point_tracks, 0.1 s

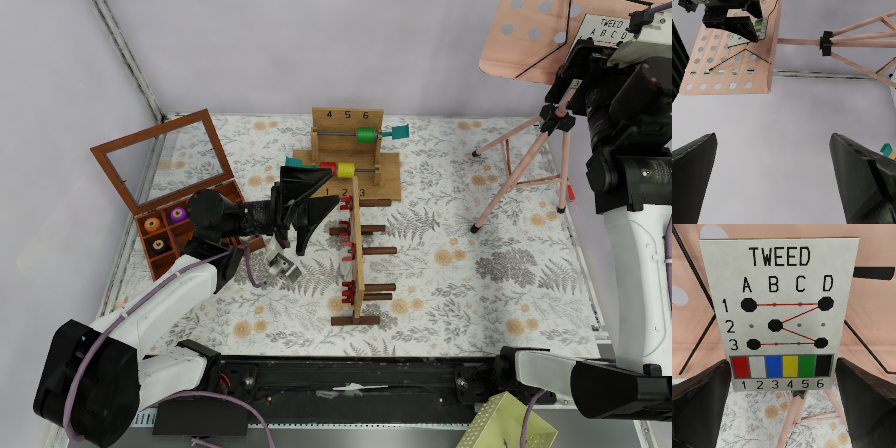R 395 -237 626, 22 -83 51, 97 19 -12, 75. L -12 -53 669, 99 -9 -10, 13 42 90, 86. Camera 896, 1 -50 -87
0: (596.9, 126.9, 0.565)
1: (557.0, 68.2, 0.632)
2: (621.0, 76.9, 0.621)
10: (259.2, 199.3, 0.681)
11: (333.3, 206.6, 0.717)
12: (324.1, 175.3, 0.621)

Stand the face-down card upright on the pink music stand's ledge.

0: (599.6, 126.9, 0.568)
1: (566.5, 69.1, 0.634)
2: (619.8, 77.2, 0.623)
10: (259.2, 199.3, 0.681)
11: (333.3, 206.7, 0.717)
12: (324.0, 175.2, 0.621)
